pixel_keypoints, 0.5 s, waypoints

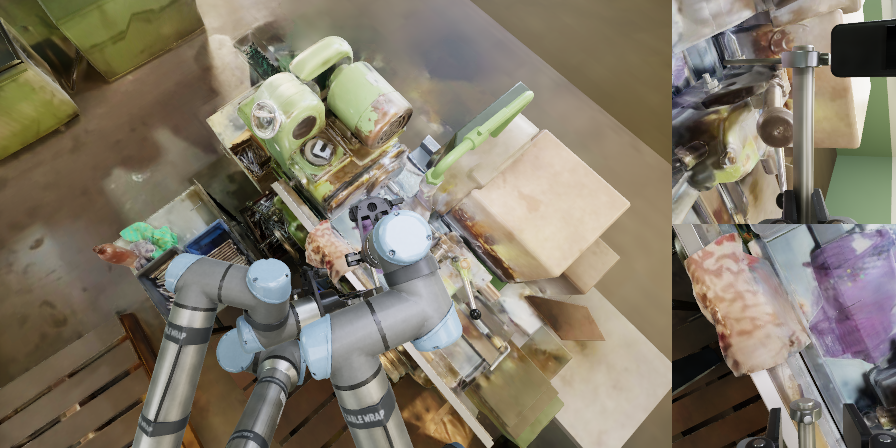R 85 74 718, -2 19 98, 96 -26 7, 38. L 99 163 731, 87 -16 46, 41 -27 -87, 11. Camera 1338, 0 -26 -97

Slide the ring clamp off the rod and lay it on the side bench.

R541543546524554539543546539 L497622500543600507538602493
